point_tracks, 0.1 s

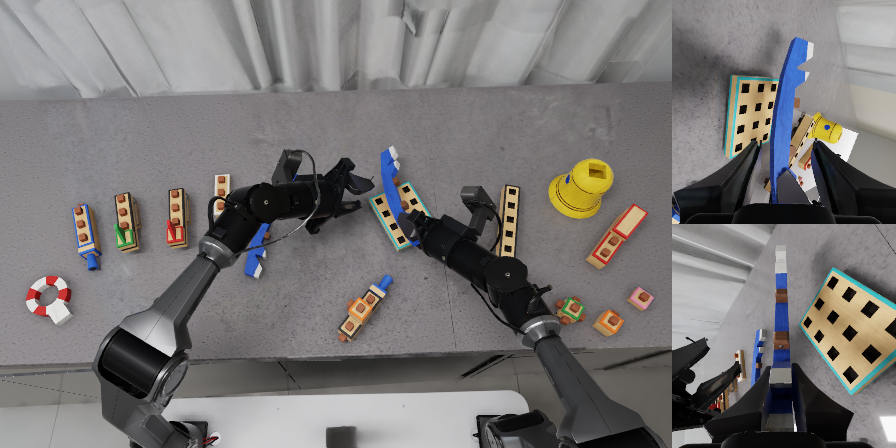R 127 -5 851, -53 -39 75, 58 47 66, 14. L 47 -52 845, 73 -12 67, 41 -71 -57, 41. Camera 888, -2 -42 -91
0: (453.1, 250.4, 0.761)
1: (401.1, 217.0, 0.840)
2: (410.2, 225.9, 0.862)
10: (310.8, 200.6, 0.764)
11: (369.6, 182.0, 0.827)
12: (354.6, 207.2, 0.862)

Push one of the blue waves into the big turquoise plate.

0: (443.2, 237.2, 0.763)
1: (391.7, 207.8, 0.843)
2: (396.0, 214.3, 0.856)
10: (294.8, 200.8, 0.784)
11: (351.8, 176.9, 0.843)
12: (344.6, 200.6, 0.872)
